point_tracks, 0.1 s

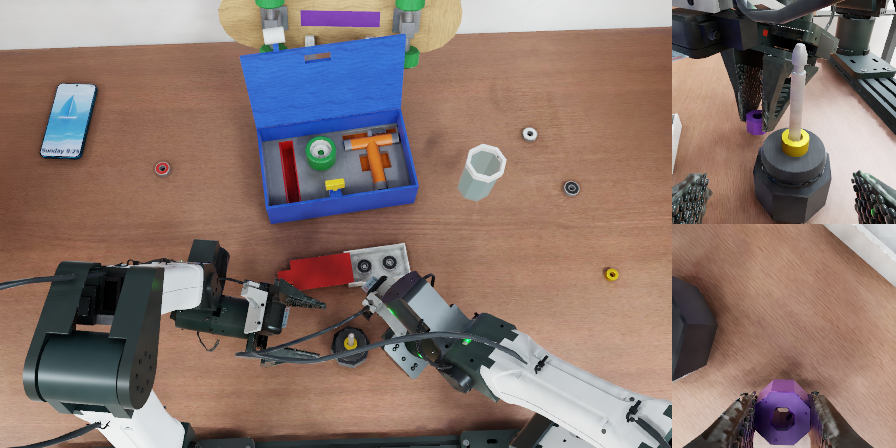R 95 164 860, -28 9 96, 68 -69 26, 23. L -34 154 816, 98 19 11, -13 92 -37, 70. Camera 891, -1 -37 -93
0: (432.4, 339.2, 0.745)
1: (388.3, 341.0, 0.854)
2: (406.6, 320.3, 0.866)
10: (231.0, 315.6, 0.803)
11: (308.1, 360.8, 0.799)
12: (317.4, 299.6, 0.833)

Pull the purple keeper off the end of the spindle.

0: (435.4, 343.2, 0.754)
1: (398.9, 341.2, 0.867)
2: (407.4, 331.9, 0.872)
10: (231.0, 315.5, 0.803)
11: (308.1, 360.6, 0.799)
12: (317.4, 299.5, 0.833)
